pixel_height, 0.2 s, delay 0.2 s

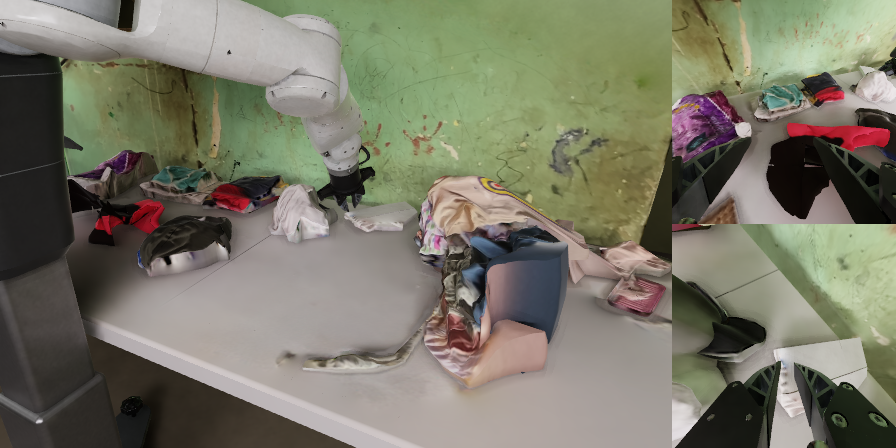R 40 393 1037, 14 84 52, 89 -33 31, 16. L -663 244 1082, 59 58 56, 68 2 -73, 80. Camera 442, 0 39 92, 100 0 0

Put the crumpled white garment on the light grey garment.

R351208048500500500520
